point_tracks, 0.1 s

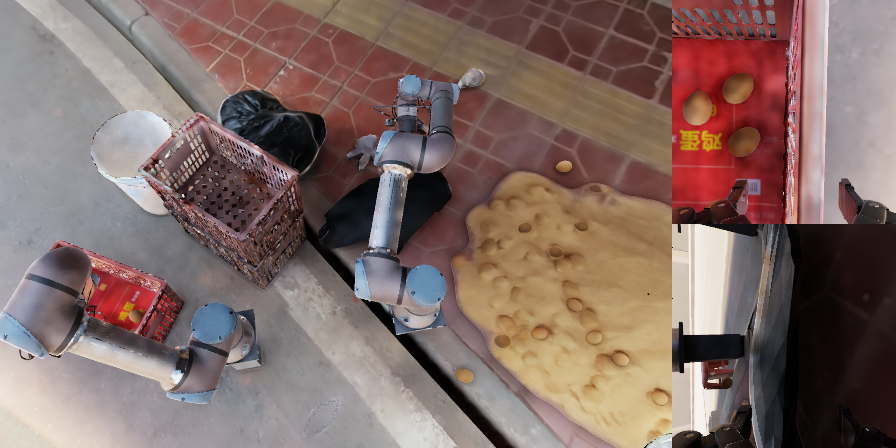R 285 -252 1822, 0 100 4, 4 -4 100, 71. L -900 397 1568, 0 43 90, -34 85 -40, 76. Camera 1650, 0 -43 -90
0: (407.3, 130.9, 1.817)
1: (408.6, 160.0, 1.776)
2: (405.8, 162.1, 1.868)
10: (55.8, 331.8, 1.460)
11: (67.1, 352.6, 1.549)
12: (82.9, 326.2, 1.588)

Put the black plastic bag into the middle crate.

0: (407.3, 130.9, 1.817)
1: (408.6, 160.0, 1.776)
2: (405.8, 162.2, 1.868)
10: (46.5, 330.4, 1.427)
11: (58.8, 351.6, 1.516)
12: (75.0, 325.0, 1.554)
